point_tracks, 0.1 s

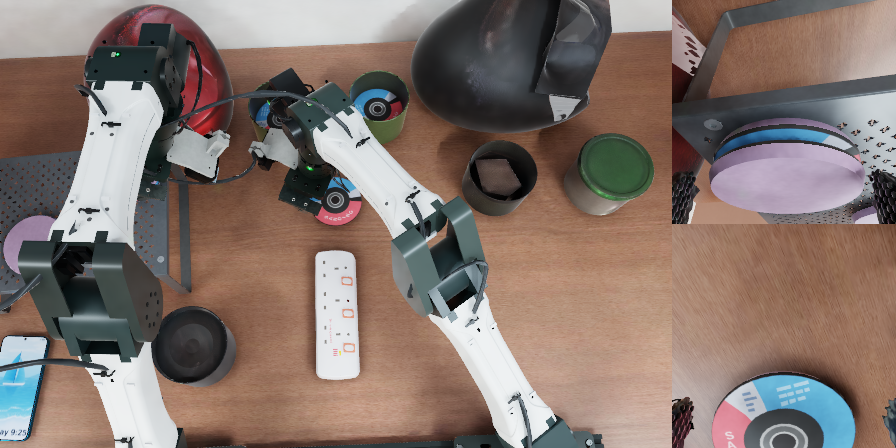R -38 -69 951, -8 30 95, 38 -87 31, 91. L -281 -86 822, -39 30 87, -7 93 -36, 91. Camera 909, -1 -36 -93
0: (317.0, 153.9, 0.837)
1: (300.9, 211.6, 0.934)
2: (326.2, 156.1, 0.968)
10: (153.6, 128.8, 0.718)
11: (137.8, 200.2, 0.802)
12: (152.2, 132.9, 0.842)

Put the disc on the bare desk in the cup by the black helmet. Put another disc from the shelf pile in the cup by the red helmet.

0: (318.6, 160.9, 0.859)
1: (303.3, 217.8, 0.955)
2: (328.3, 163.6, 0.990)
10: (162.0, 135.7, 0.729)
11: (145.6, 205.5, 0.814)
12: (159.4, 138.6, 0.853)
